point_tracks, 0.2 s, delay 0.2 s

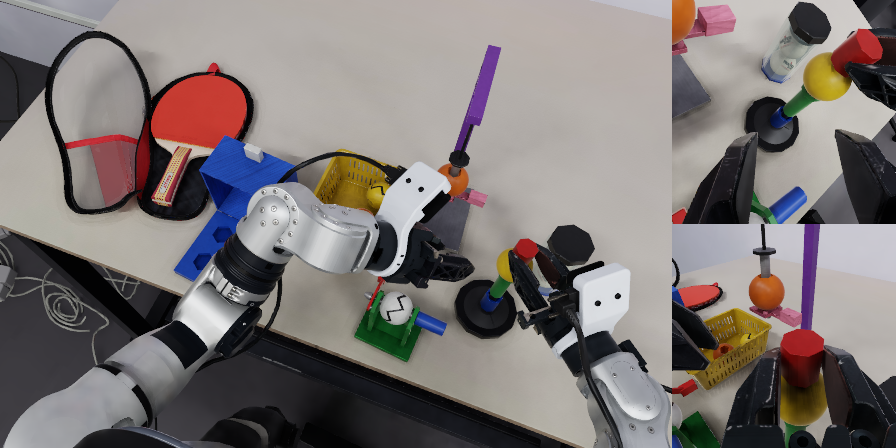R 204 34 570, -33 -76 57, 94 -28 17, 23. L 126 36 584, 78 13 61, 49 46 -74, 45. Camera 687, 0 -48 -88
0: (593.6, 356.8, 0.502)
1: (508.6, 261.8, 0.566)
2: (543.9, 250.2, 0.573)
10: (369.7, 245.1, 0.511)
11: (471.3, 272.8, 0.560)
12: (432.7, 242.8, 0.608)

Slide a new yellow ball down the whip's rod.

0: (595.9, 354.6, 0.499)
1: (502.7, 261.9, 0.562)
2: (552.7, 245.4, 0.572)
10: (312.5, 255.8, 0.545)
11: (411.9, 262.9, 0.598)
12: (391.6, 238.9, 0.626)
